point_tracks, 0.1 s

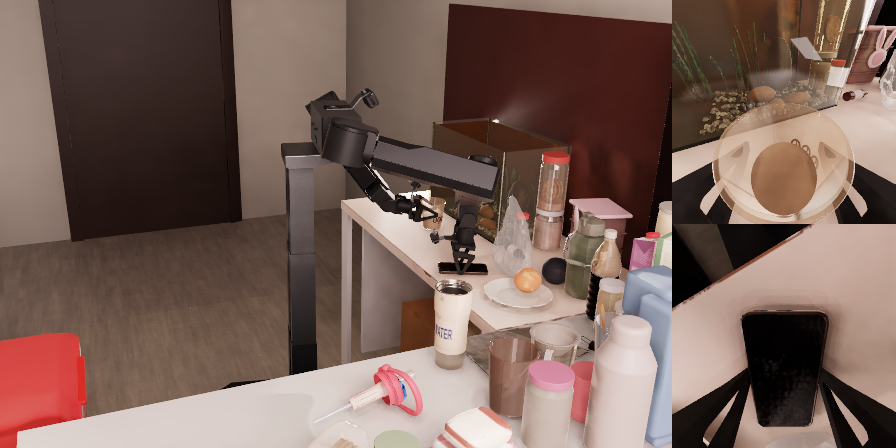R 390 134 2211, -8 94 34, 9 -34 94, 75. L 357 -47 2555, 98 18 0, -7 35 -94, 80. Base. Camera 896, 0 -94 -34
0: (465.3, 230.9, 2.169)
1: (461.0, 272.4, 2.166)
2: (458.8, 260.6, 2.255)
10: (401.7, 205.0, 2.556)
11: (435.0, 215.7, 2.509)
12: (433.3, 206.6, 2.602)
base: (0.000, 0.000, 0.000)

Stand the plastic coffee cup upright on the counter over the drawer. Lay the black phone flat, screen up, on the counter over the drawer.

0: (465.3, 230.9, 2.169)
1: (460.9, 272.1, 2.169)
2: (458.9, 260.9, 2.252)
10: (401.8, 204.8, 2.556)
11: (435.2, 216.1, 2.503)
12: (433.2, 205.9, 2.608)
